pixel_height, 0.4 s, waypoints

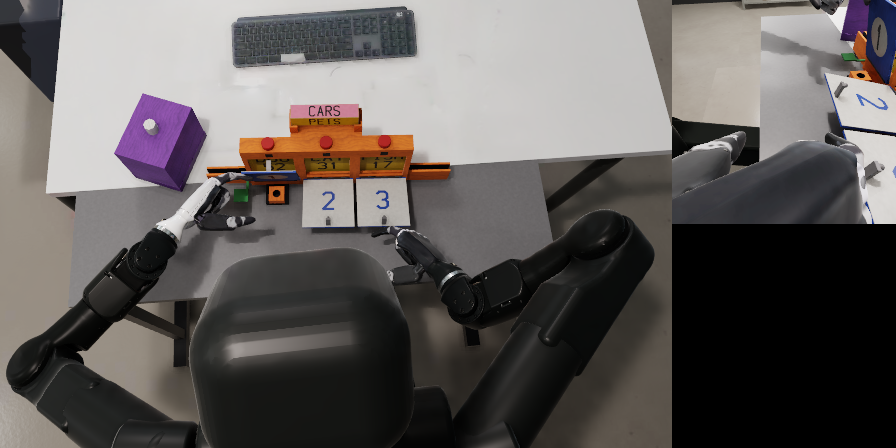R 56 1039 272, -89 47 1, 2 2 100, 67, tips -22 76 170, -24 156 176, -27 102 120, -46 104 116, -64 103 111. L -176 1003 369, 94 34 8, -8 -1 100, 70, tips -7 76 167, -7 159 176, 7 100 122, 26 105 118, 44 108 116. Camera 1146, -2 95 31, 100 2 0

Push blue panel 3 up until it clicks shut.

R404259064501505506506t500501500i500500500r500500500l500500500 L250184151500500500505t500501500i500499500m500500500
